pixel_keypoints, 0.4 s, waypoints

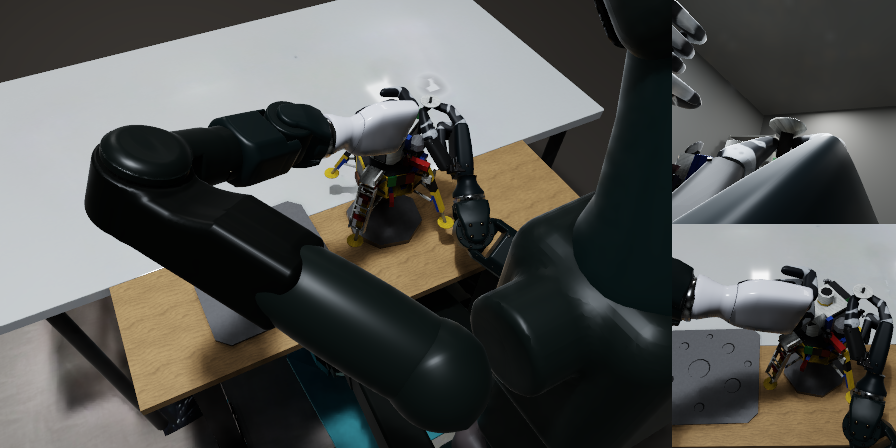R 155 -204 948, -59 -75 -30, 66 -66 36, 10, tips -32 66 212, -23 95 205, -28 67 143, -46 80 131, -69 89 130. L 88 -167 884, 30 -31 90, 95 22 -24, 0, tips 11 85 215, 3 107 212, 16 73 153, 34 84 140, 58 94 142. Camera 901, 0 -63 -78

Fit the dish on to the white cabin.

R626405500583334497598312502t500498501i500502501 L536363500t500500500i500500500m500500500
